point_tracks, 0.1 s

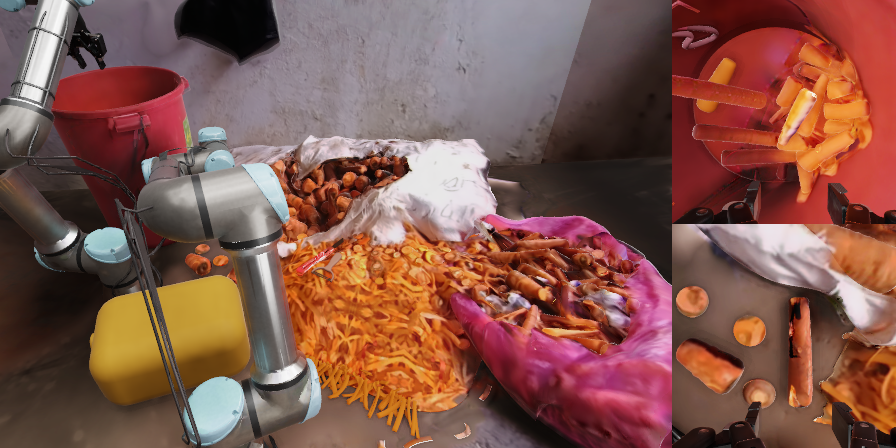R -349 19 1289, -2 86 51, 99 10 -14, 58. L -737 -481 1240, 2 59 81, -100 -5 6, 56. Camera 982, 0 -80 -61
0: (220.3, 195.9, 1.228)
1: (213.3, 228.8, 1.294)
2: (236.9, 231.4, 1.284)
10: (71.1, 26.1, 1.143)
11: (80.7, 64.6, 1.242)
12: (104.6, 65.3, 1.237)

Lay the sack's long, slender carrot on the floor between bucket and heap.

0: (215.4, 185.1, 1.186)
1: (209.0, 219.0, 1.256)
2: (233.1, 221.6, 1.245)
10: (71.1, 26.1, 1.143)
11: (80.6, 64.7, 1.242)
12: (104.7, 65.3, 1.237)
